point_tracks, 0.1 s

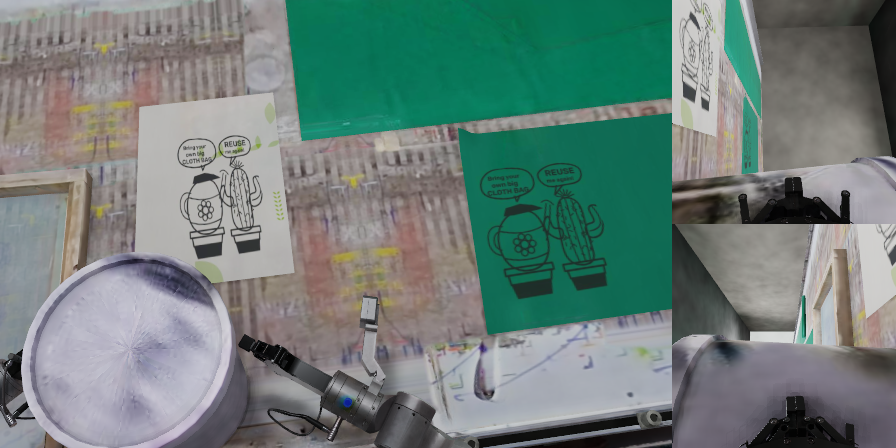R -129 174 915, -88 -44 17, -2 41 91, 0. L -357 131 928, 76 -61 25, -3 -41 -91, 0. Camera 1071, 0 -43 -90
0: (319.7, 382.7, 0.894)
1: (246.8, 341.7, 0.906)
2: (248.2, 344.9, 0.924)
10: (23.5, 366.4, 0.898)
11: (92.1, 310.7, 0.919)
12: (97.3, 314.5, 0.937)

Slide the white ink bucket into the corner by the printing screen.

0: (311.5, 388.5, 0.889)
1: (236.0, 350.9, 0.897)
2: (237.5, 354.0, 0.915)
10: (20.0, 368.2, 0.898)
11: (88.1, 311.9, 0.918)
12: (93.4, 315.6, 0.936)
